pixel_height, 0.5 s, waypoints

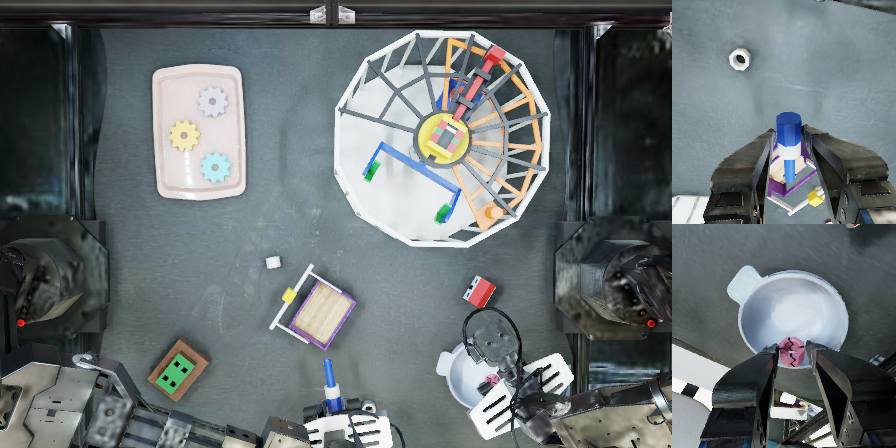R 250 797 -266, -10 99 -8, 86 13 50, 21. L 4 796 -300, -1 100 0, -99 -1 -17, 22. Camera 897, 1 100 -3, 100 -1 0

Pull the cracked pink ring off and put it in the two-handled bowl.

R492379085502499497490 L334404101500500500478
